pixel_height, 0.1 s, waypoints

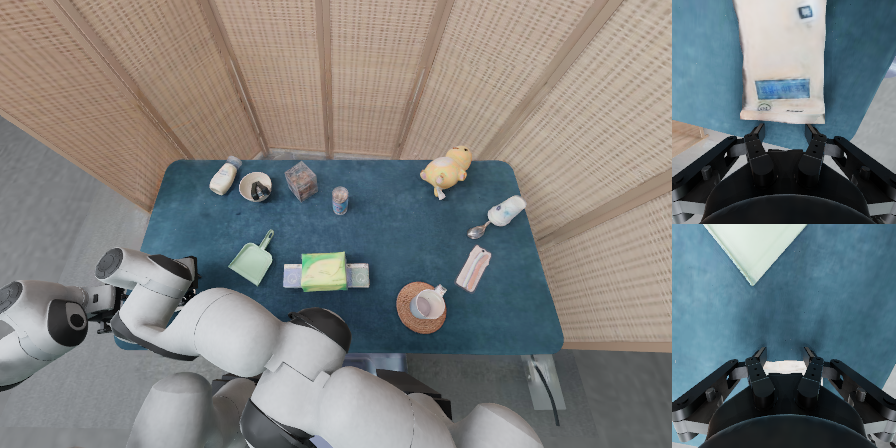R -466 854 136, 6 100 0, 25 -1 -97, 58. L -674 855 64, 0 100 0, 26 0 -97, 62. Camera 869, -1 92 39, 100 1 0

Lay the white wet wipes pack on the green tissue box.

R191290029500498506500 L134309026500498500500
